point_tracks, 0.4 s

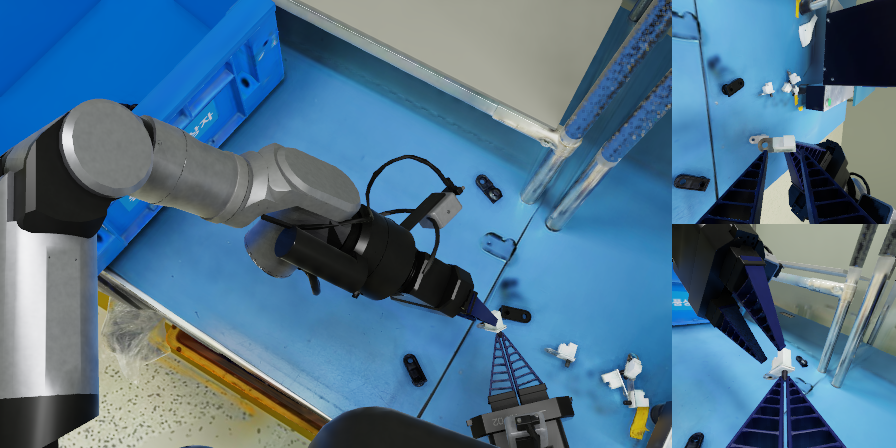R 203 143 990, -21 -92 32, 96 -26 -12, 5. L 176 112 981, 77 38 52, 53 6 -84, 34. Camera 1132, 0 -27 -96
0: (529.7, 439.6, 0.952)
1: (491.7, 343.2, 0.992)
2: (511.6, 338.3, 0.989)
10: (410.0, 282.7, 0.920)
11: (497.0, 320.0, 0.959)
12: (466.3, 313.0, 1.004)

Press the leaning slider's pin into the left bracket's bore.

0: (529.7, 439.7, 0.952)
1: (493.6, 342.8, 0.992)
2: (509.7, 338.9, 0.989)
10: (419.5, 286.5, 0.928)
11: (504.9, 323.1, 0.968)
12: (474.9, 316.1, 1.012)
